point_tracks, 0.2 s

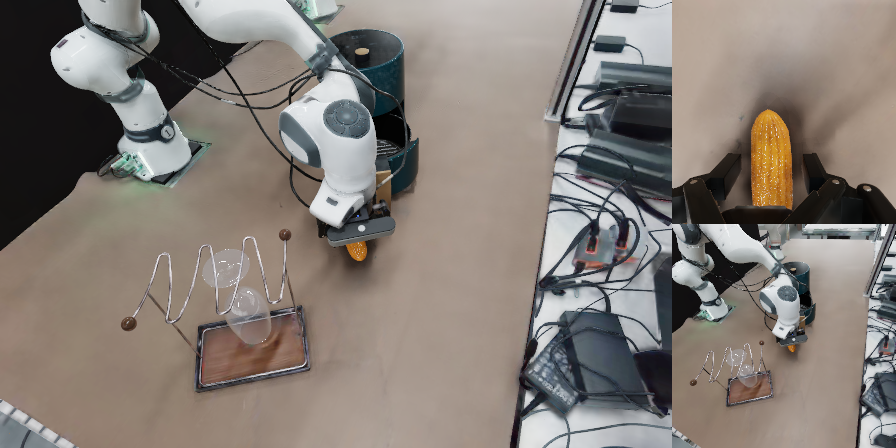R 40 33 906, 6 52 85, -98 20 -5, 62. Camera 724, -10 -66 -75
0: (353.0, 209.0, 0.804)
1: (372.5, 235.4, 0.908)
2: (336.1, 243.0, 0.904)

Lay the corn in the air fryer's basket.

0: (353.7, 209.9, 0.803)
1: (373.3, 236.0, 0.908)
2: (336.7, 243.7, 0.903)
